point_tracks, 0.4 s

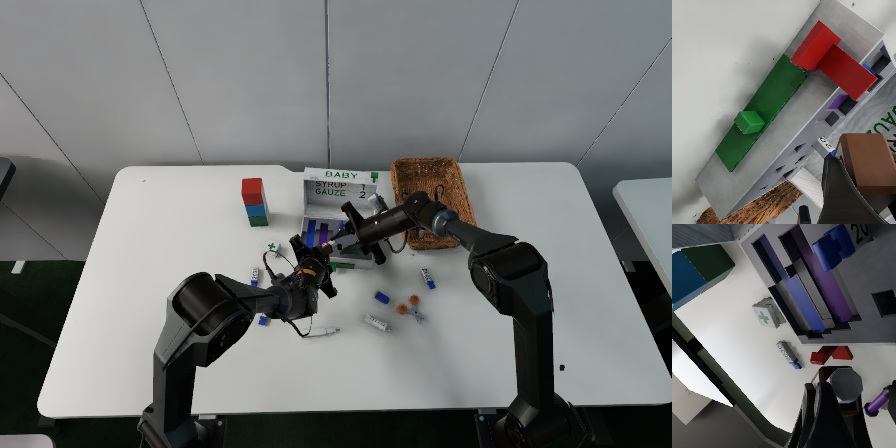R 13 46 992, -75 33 58, 53 82 22, 35. L -38 72 992, 15 -36 92, -52 -82 -23, 24. Camera 963, 1 -55 -84
0: (381.9, 226.9, 0.923)
1: (335.3, 234.0, 0.987)
2: (347.3, 252.4, 0.998)
10: (309.4, 278.1, 0.882)
11: (315.2, 246.6, 0.987)
12: (324.9, 261.2, 0.997)

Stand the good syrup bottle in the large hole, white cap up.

0: (376.0, 227.4, 0.930)
1: (330.3, 233.7, 0.995)
2: (342.3, 251.9, 1.007)
10: (309.4, 278.1, 0.882)
11: (316.4, 248.3, 0.988)
12: (323.8, 259.5, 0.996)
